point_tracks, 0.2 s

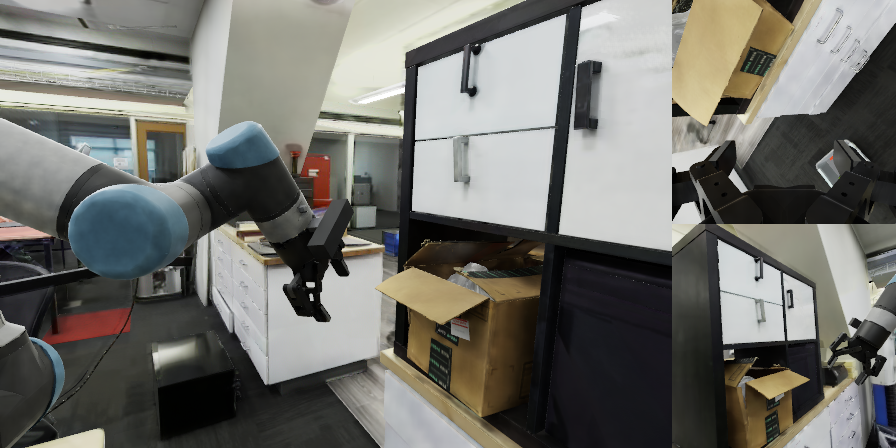R -3 116 588, 40 74 54, -34 67 -66, 85. Camera 483, 2 -99 -14
0: (301.0, 242.6, 0.523)
1: (344.4, 270.1, 0.622)
2: (322.4, 321.3, 0.553)

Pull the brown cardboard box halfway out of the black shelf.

0: (307.0, 252.0, 0.535)
1: (352.7, 270.7, 0.636)
2: (332.3, 323.9, 0.575)
